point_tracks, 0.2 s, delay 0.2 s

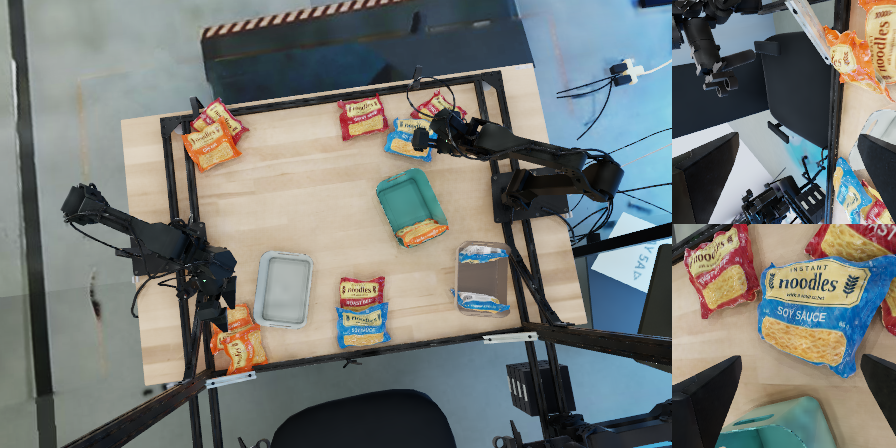R 243 -214 1383, -42 -13 90, 90 6 43, 79. L -248 213 1197, 26 85 45, 2 -47 88, 79. Camera 1448, 0 -15 -99
0: (455.3, 143.3, 1.276)
1: (411.6, 141.1, 1.362)
2: (442.1, 146.0, 1.405)
10: (208.9, 274.0, 1.143)
11: (232.4, 303.2, 1.241)
12: (223.8, 330.2, 1.153)

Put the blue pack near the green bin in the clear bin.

0: (462.0, 138.5, 1.285)
1: (419.3, 127.0, 1.365)
2: (446.2, 141.3, 1.414)
10: (208.9, 274.1, 1.143)
11: (232.5, 303.1, 1.241)
12: (223.8, 330.3, 1.153)
